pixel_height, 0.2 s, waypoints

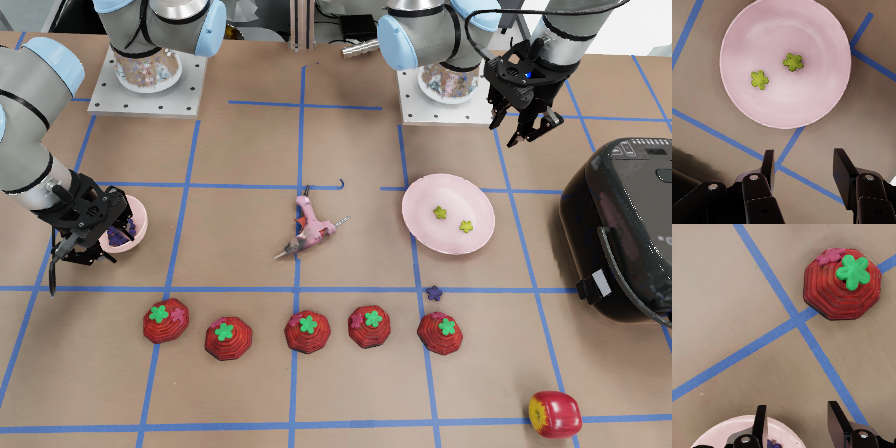R -330 702 337, 19 98 -3, -47 7 -88, 44. L 338 566 518, 0 100 0, -53 0 85, 44. Camera 802, 6 87 49, 100 -7 0

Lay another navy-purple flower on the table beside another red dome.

R101215087493495497501 L505133236500502501501
